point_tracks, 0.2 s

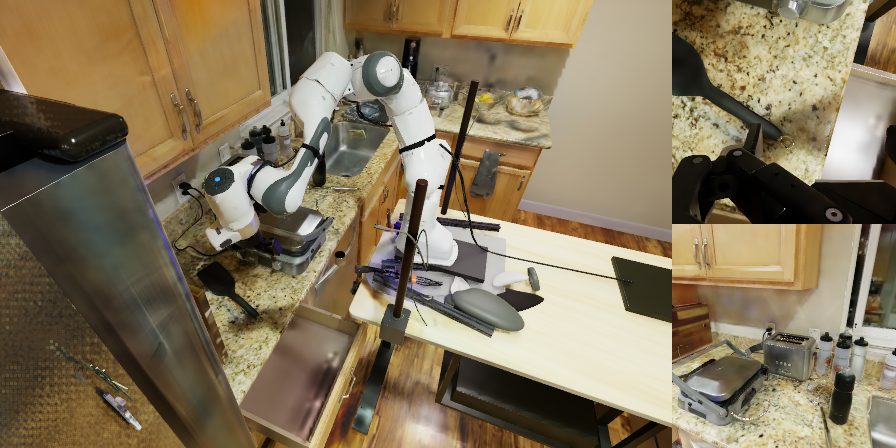R -225 101 1008, 8 57 82, 99 7 -15, 85. Camera 964, 0 -77 -64
0: (248.3, 236.2, 0.910)
1: (243.2, 256.4, 1.016)
2: (277.2, 259.5, 1.000)

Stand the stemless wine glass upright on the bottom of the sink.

0: (266.7, 211.6, 0.980)
1: (260.2, 232.6, 1.087)
2: (292.3, 234.5, 1.073)
